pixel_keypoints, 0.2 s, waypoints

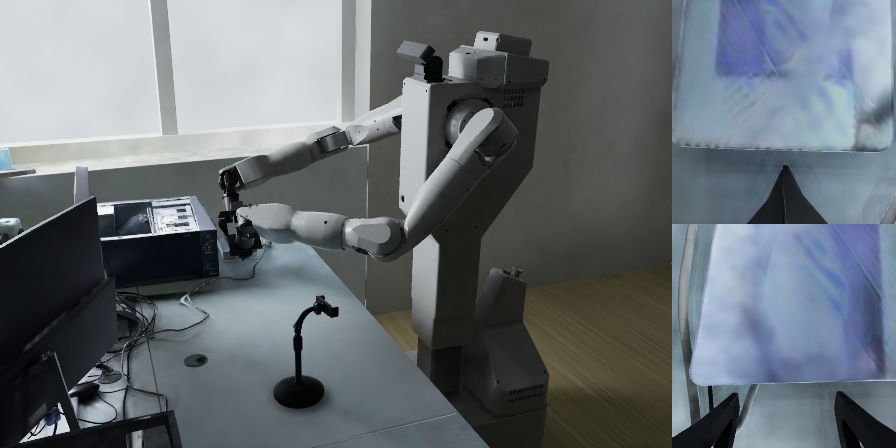R -348 46 2341, 19 96 -23, -94 11 -31, 60. L -304 108 2175, -17 59 79, 95 -10 29, 0. Base. Head 0 50. Camera 869, 0 -94 -34

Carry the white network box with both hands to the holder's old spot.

R396472494414519495388523493 L408517501410548501404549501 B500500500 E500500
